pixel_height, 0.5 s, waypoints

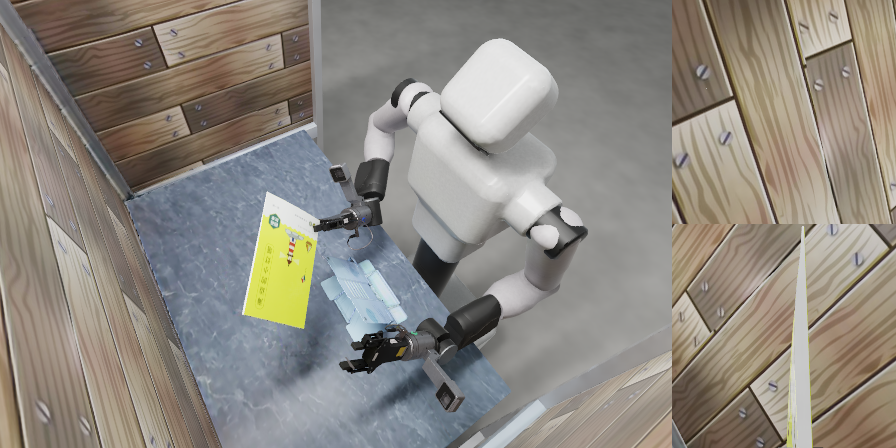R -49 759 498, -56 -56 -61, -80 55 24, 7. L 32 757 211, -77 -57 -27, 38 -76 52, 44. Camera 1075, 0 83 56, 100 0 0

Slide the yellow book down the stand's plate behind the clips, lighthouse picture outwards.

R310233355466477484493 L349331353518505524499
